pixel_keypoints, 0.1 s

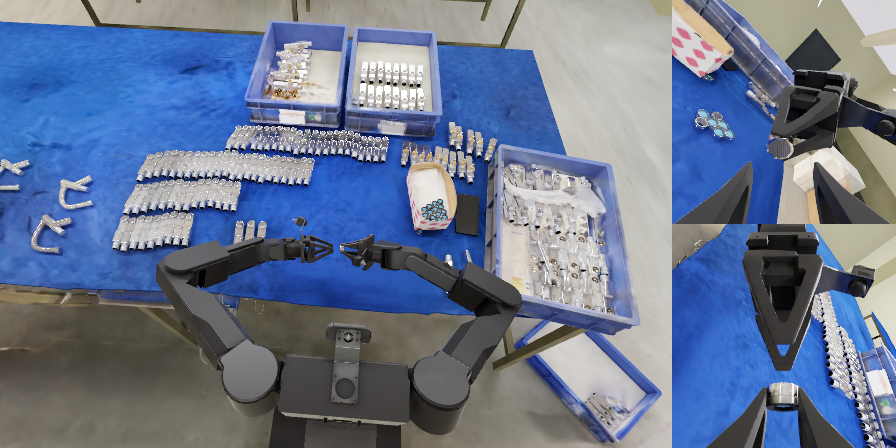R 27 78 1184, -88 -12 45, 1 -97 -24, 21. L -21 78 1183, 100 -1 4, 4 24 -97, 44. Camera 1220, 1 -52 -86

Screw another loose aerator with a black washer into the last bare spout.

R540547493505545490505532492 L456537500494542496493531504
